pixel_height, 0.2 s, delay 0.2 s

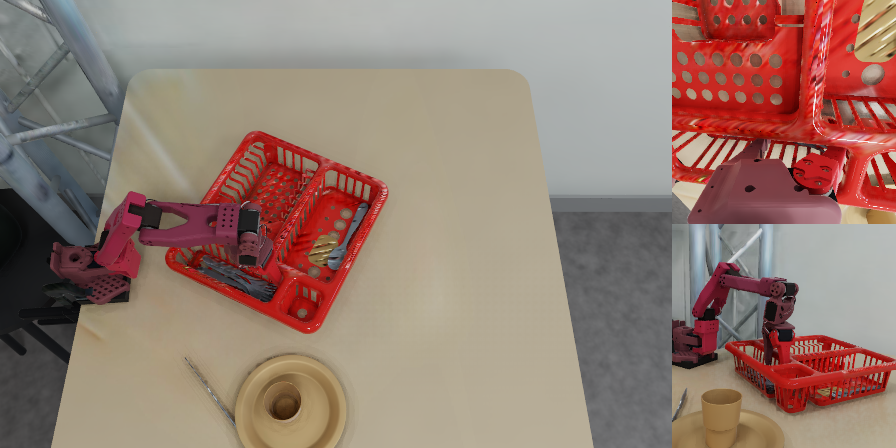R -143 862 346, -17 99 -1, 89 15 -43, 58. Camera 912, -1 90 44, 100 1 0

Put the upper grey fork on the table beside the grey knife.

R254277028500500500492
